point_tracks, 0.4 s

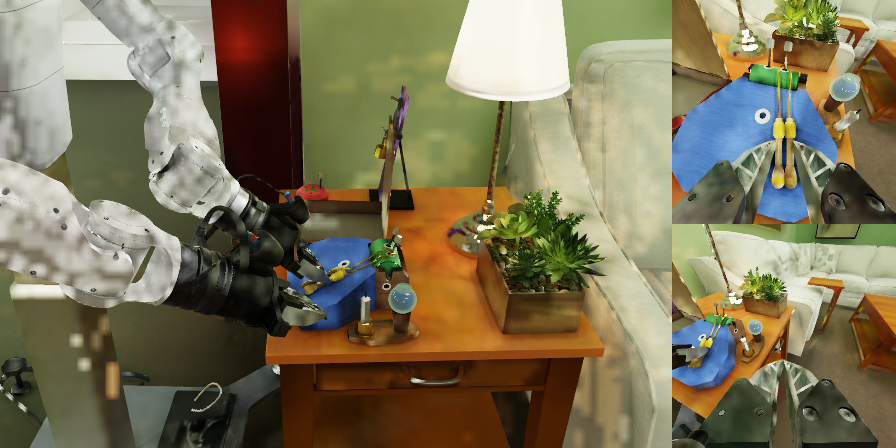R -29 126 866, 78 30 55, 39 45 -80, 7. L -24 89 1108, 70 55 45, 25 40 -88, 21. Camera 681, 0 -87 -49
0: (237.1, 296.0, 0.800)
1: (310.6, 312.0, 0.877)
2: (317.8, 323.3, 0.855)
10: (269.5, 238.1, 1.053)
11: (324.7, 281.4, 1.089)
12: (319.1, 270.2, 1.126)

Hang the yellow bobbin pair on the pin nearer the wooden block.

10: (269.0, 238.9, 1.053)
11: (324.9, 283.9, 1.084)
12: (318.0, 269.7, 1.130)
